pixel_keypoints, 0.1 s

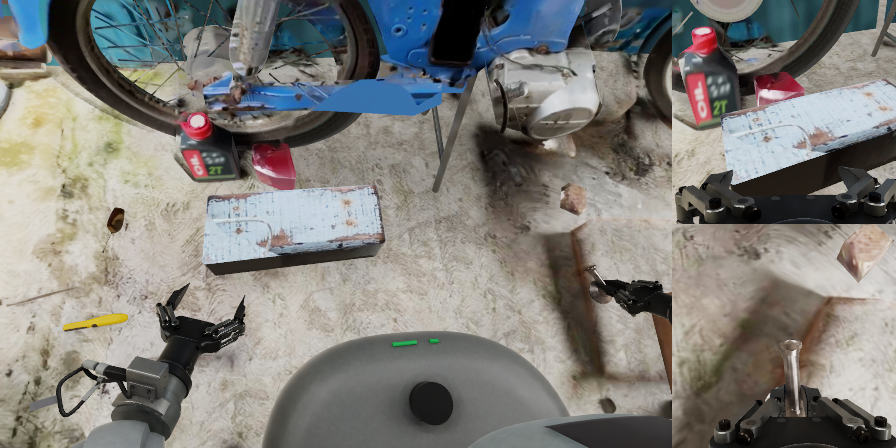R 637 143 950, -24 -17 96, 87 -48 13, 15. L -207 116 687, 12 -52 84, 98 22 0, 97. Camera 934, 9 -33 -94

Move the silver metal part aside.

R811621517758598516764592514
